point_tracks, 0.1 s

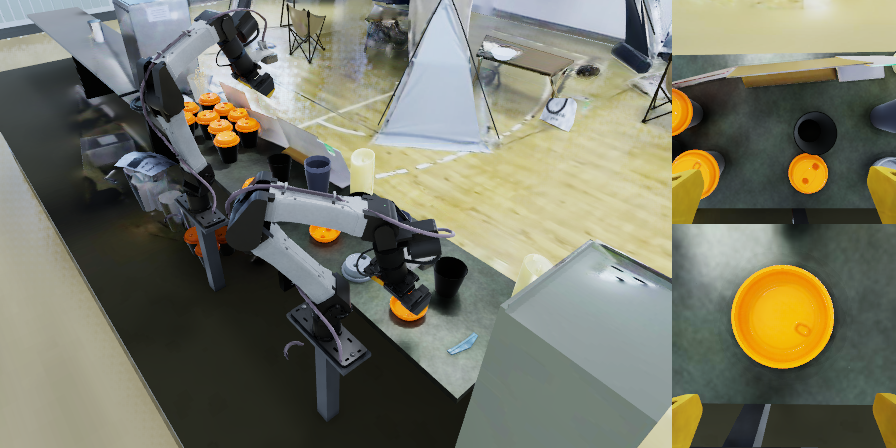R 140 154 1038, 22 62 75, 63 50 -60, 94. L -233 -412 1425, 37 51 78, 64 47 -61, 94. Camera 852, 0 -79 -62
0: (391.6, 263.1, 0.948)
1: (381.3, 278.5, 1.072)
2: (417.5, 308.8, 1.004)
10: (238.9, 58.0, 1.331)
11: (270.0, 94.5, 1.390)
12: (249.8, 83.6, 1.459)

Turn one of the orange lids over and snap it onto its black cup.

0: (387.5, 278.9, 0.967)
1: (376.7, 292.6, 1.091)
2: (414.3, 321.2, 1.026)
